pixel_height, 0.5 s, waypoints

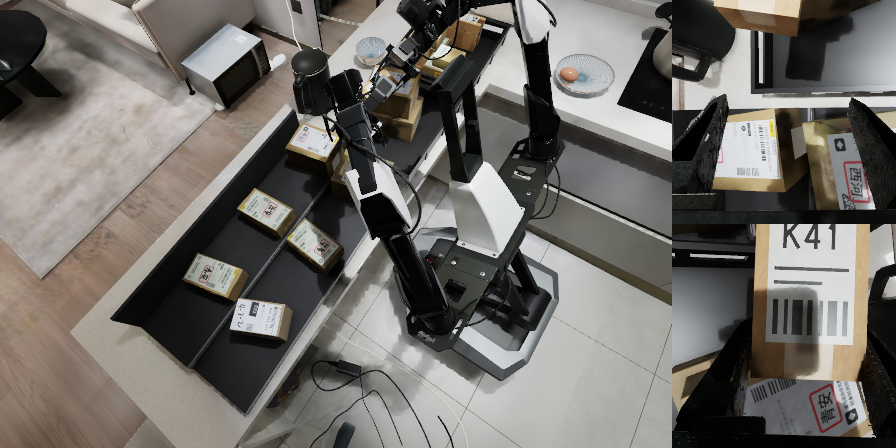R 66 689 756, -68 67 -29, -66 -40 64, 56. L -5 664 619, 5 70 71, 72 47 -51, 71. Camera 929, -10 90 42, 99 11 0

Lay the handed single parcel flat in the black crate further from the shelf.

R397049243479562496458 L347132278499498501501
